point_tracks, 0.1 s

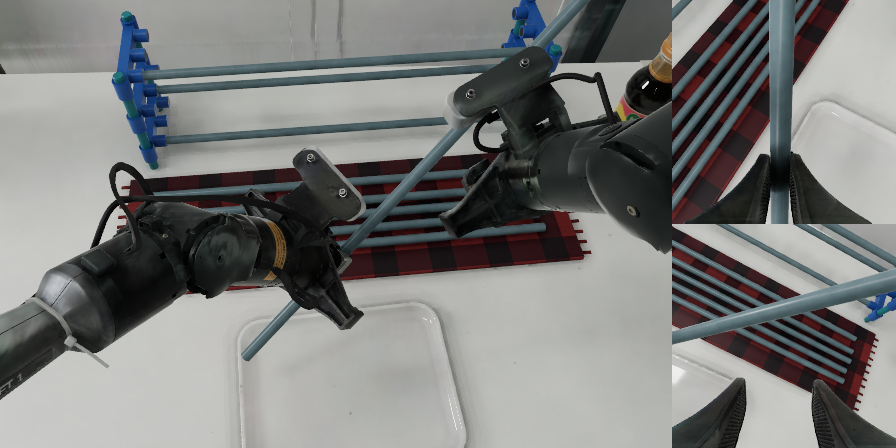R 146 -45 537, -16 -6 99, 85 -51 11, 41. L -2 35 611, 46 9 88, 60 70 -39, 12. Camera 717, 1 -54 -84
0: (566.9, 170.4, 0.418)
1: (467.7, 191.8, 0.533)
2: (523.1, 158.3, 0.540)
10: (268.9, 252.4, 0.506)
11: (343.5, 269.1, 0.605)
12: (324.9, 246.9, 0.618)

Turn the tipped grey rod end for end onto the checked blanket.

0: (569.2, 168.5, 0.411)
1: (455.1, 172.6, 0.520)
2: (517.3, 161.4, 0.533)
10: (262.3, 272.4, 0.490)
11: (340.6, 284.9, 0.589)
12: (327.4, 272.6, 0.598)
